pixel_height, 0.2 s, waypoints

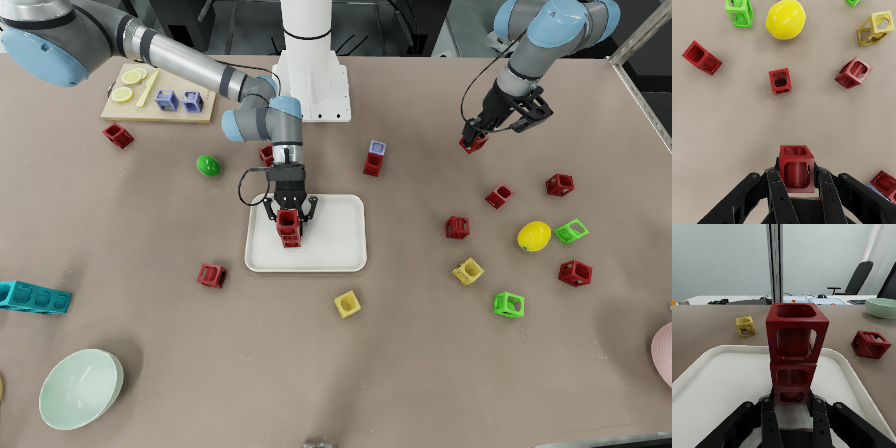R -82 680 282, 4 58 -82, -100 -1 -5, 45. L 406 585 525, 1 100 0, -88 1 -47, 45. Camera 700, 4 91 41, 100 -5 0

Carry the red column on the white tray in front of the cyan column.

R292231025500500500460 L474140114500500500460
